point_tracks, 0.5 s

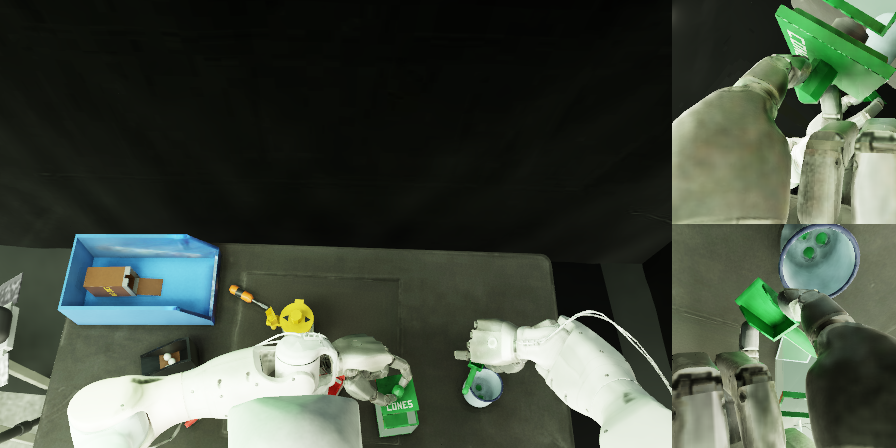R 299 280 1181, 6 33 94, 87 45 -21, 25, tips -51 -78 195, -49 -112 195, -28 -80 96, -7 -84 89, 10 -90 78. L 118 322 1086, 57 71 41, 56 -70 43, 18, tips -41 81 192, -41 107 192, -26 77 97, -6 78 93, 13 85 83. Camera 1311, 1 -47 -88
0: (491.2, 351.3, 1.068)
1: (469.6, 352.8, 1.185)
2: (489.7, 363.7, 1.176)
3: (-0.051, -0.078, 0.195)
4: (-0.049, -0.112, 0.195)
5: (-0.028, -0.080, 0.096)
6: (-0.007, -0.084, 0.089)
7: (0.010, -0.090, 0.078)
10: (362.8, 353.1, 1.037)
11: (402.4, 383.6, 1.094)
12: (392.3, 399.9, 1.078)
13: (-0.041, 0.081, 0.192)
14: (-0.041, 0.107, 0.192)
15: (-0.026, 0.077, 0.097)
16: (-0.006, 0.078, 0.093)
17: (0.013, 0.085, 0.083)

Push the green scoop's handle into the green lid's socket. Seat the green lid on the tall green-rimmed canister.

0: (447.6, 308.0, 1.082)
1: (422.0, 331.2, 1.180)
2: (432.7, 343.0, 1.168)
4: (-0.049, -0.111, 0.195)
10: (325.1, 286.4, 1.046)
11: (366.6, 325.2, 1.090)
12: (362.7, 333.4, 1.076)
13: (-0.041, 0.080, 0.192)
